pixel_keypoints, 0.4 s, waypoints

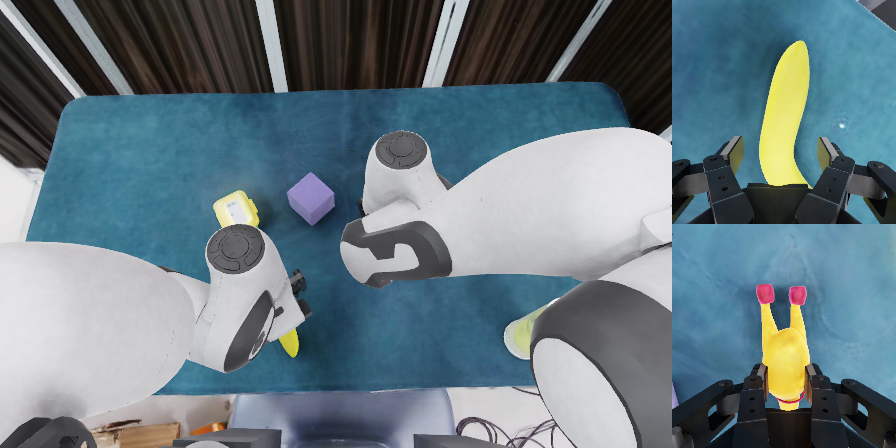R 91 26 878, 1 38 92, 63 71 -30, 28. L -115 157 817, 2 39 92, -84 50 -20, 66. Camera 860, -1 -39 -92

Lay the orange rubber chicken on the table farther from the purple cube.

R584530423570556428576568437 L434552469419605470467560476
